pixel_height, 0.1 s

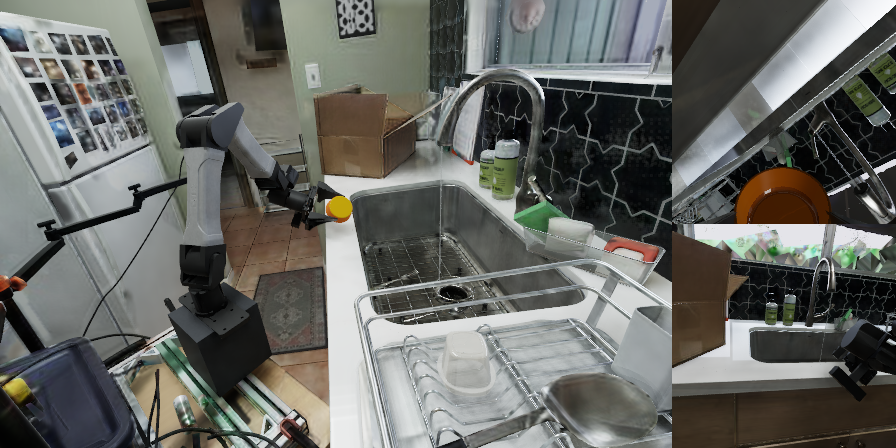R -43 356 846, 91 39 -14, 37 -59 72, 67. Camera 687, -6 43 90, 99 13 0

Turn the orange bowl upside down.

R336205335433474508493
